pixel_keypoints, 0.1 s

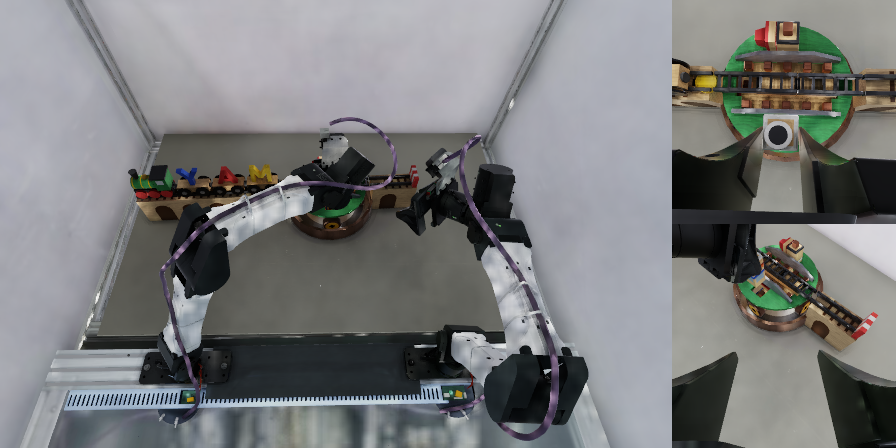R 173 -51 812, -69 -36 63, 68 -61 39, 84. L -13 -96 925, -8 -37 93, 100 -6 6, 32. Camera 902, 2 -54 -84

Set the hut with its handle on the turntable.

R624494500561488498591446501 L499467508503445506488447508
